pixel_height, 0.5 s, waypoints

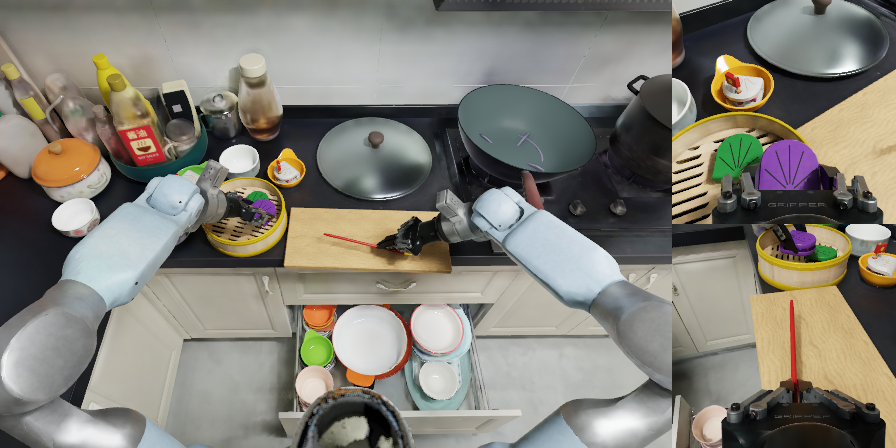R 106 827 521, -72 68 17, 23 0 97, 6. L -181 802 609, 39 77 51, 80 0 -60, 62. Camera 891, 0 82 58, 100 0 0

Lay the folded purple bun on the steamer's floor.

R352242057500482499494 L238211082500496500459
